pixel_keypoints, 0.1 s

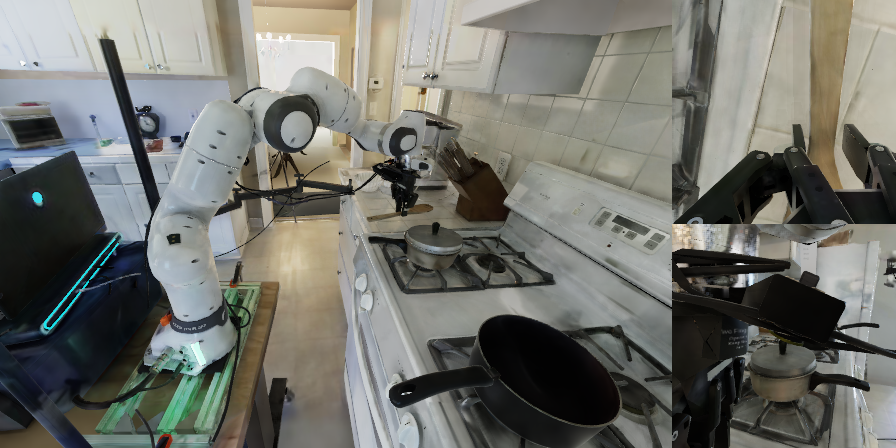R 242 -47 1006, 1 88 48, -37 -44 82, 30. Camera 496, 1 -88 -48

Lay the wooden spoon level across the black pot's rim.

R568433490565481504562477479
